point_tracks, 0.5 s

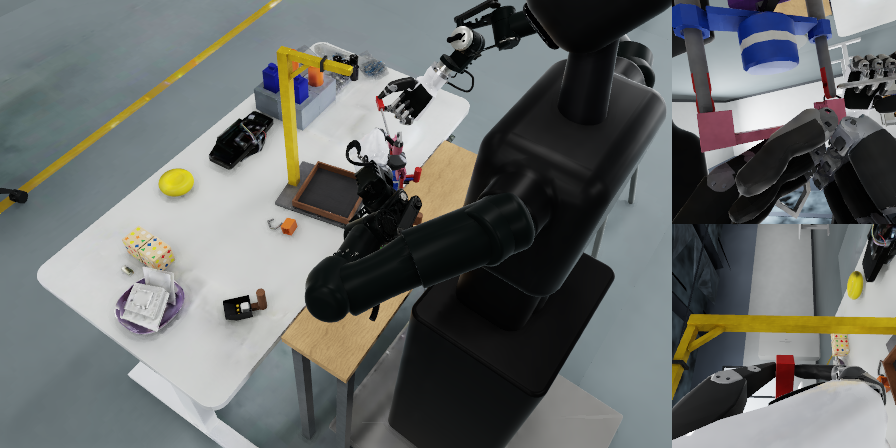R 106 -308 1399, -99 8 -11, -3 62 78, 13, tips -15 127 190, -16 168 199, -26 128 150, -48 134 143, -69 139 137. L 138 -161 1223, 76 -22 61, -52 -76 38, 19, tips 57 136 191, 60 178 200, 60 135 146, 80 139 136, 101 145 128. Camera 1143, 0 -62 -78
0: (425.6, 97.4, 1.412)
1: (379.1, 94.9, 1.386)
2: (377.9, 105.3, 1.412)
3: (-0.015, 0.127, 0.190)
4: (-0.016, 0.168, 0.199)
5: (-0.026, 0.128, 0.150)
6: (-0.048, 0.134, 0.143)
7: (-0.069, 0.139, 0.137)
10: (358.9, 158.0, 1.150)
11: (394.7, 143.6, 1.231)
12: (404.8, 156.3, 1.216)
13: (0.057, 0.136, 0.191)
14: (0.060, 0.178, 0.200)
15: (0.060, 0.135, 0.146)
16: (0.080, 0.139, 0.136)
17: (0.101, 0.145, 0.128)

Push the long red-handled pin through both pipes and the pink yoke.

0: (425.6, 97.4, 1.412)
1: (378.9, 97.0, 1.391)
2: (378.1, 103.3, 1.407)
10: (359.8, 159.3, 1.153)
11: (397.9, 147.8, 1.230)
12: (403.1, 154.3, 1.222)
13: (0.057, 0.135, 0.191)
14: (0.060, 0.177, 0.200)
